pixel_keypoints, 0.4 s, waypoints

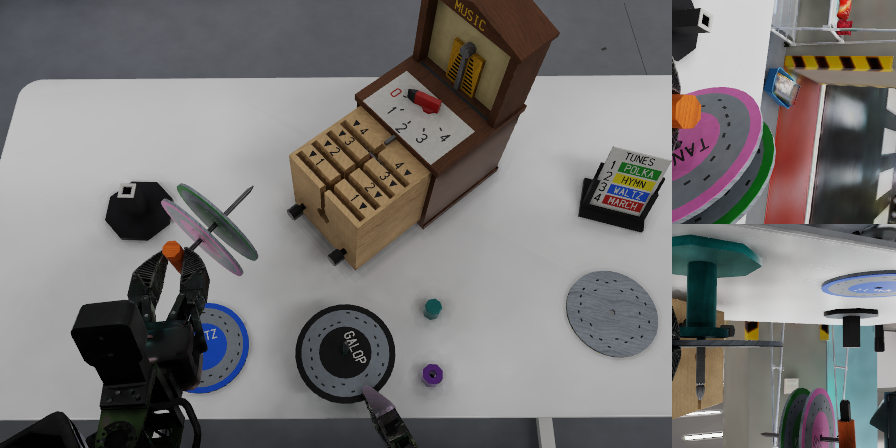R 44 215 769, -50 -77 39, -1 -44 -90, 4. L -186 40 706, -6 -67 74, 99 -11 -2, 20. Camera 858, -1 -44 -90

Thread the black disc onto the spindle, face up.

R585872508533754504534749509 L325676500350549500332553500
